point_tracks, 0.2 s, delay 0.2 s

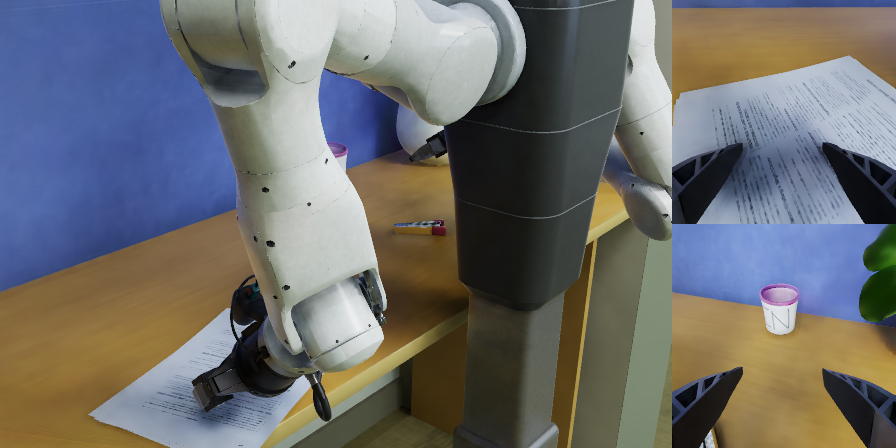R 171 -134 1523, -74 39 55, 45 -33 83, 80. L -124 198 975, -47 42 77, 75 -27 61, 80. Camera 572, 0 -92 -38
0: (479.5, 124.2, 1.457)
1: (417.0, 160.3, 1.481)
2: (435.5, 146.8, 1.564)
10: (274.5, 358.5, 0.882)
11: (266.4, 371.9, 1.005)
12: (198.6, 404.6, 0.944)

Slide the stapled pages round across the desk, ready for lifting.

10: (269.6, 364.3, 0.886)
11: (262.6, 376.7, 1.009)
12: (194.0, 408.0, 0.949)
